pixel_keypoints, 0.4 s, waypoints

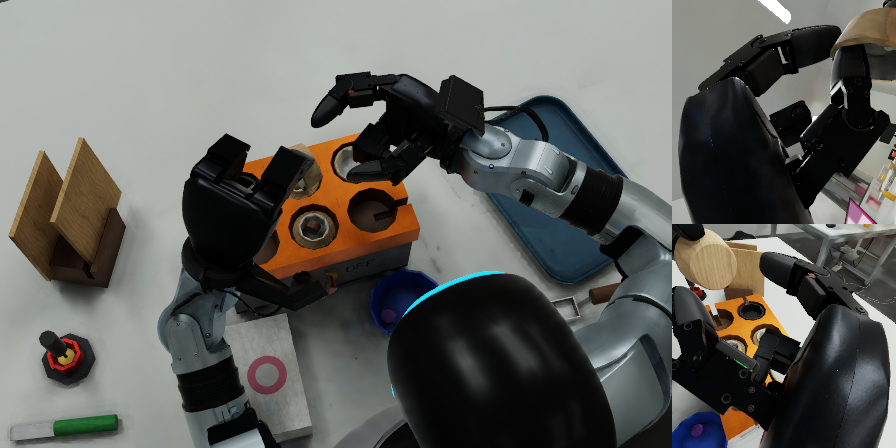R 2 -78 813, -85 48 -22, -52 -81 27, 54, tips 10 53 134, 9 115 134, -36 41 63. L -35 -64 788, 49 -73 47, -31 36 88, 2, tips 7 -85 125, 7 -89 125, -41 -45 60. Camera 950, 0 -43 -90

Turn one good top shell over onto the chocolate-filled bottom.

R589311493509445493465350498t500501500i500499500 L394540500461404497465393503t500500500i500499500
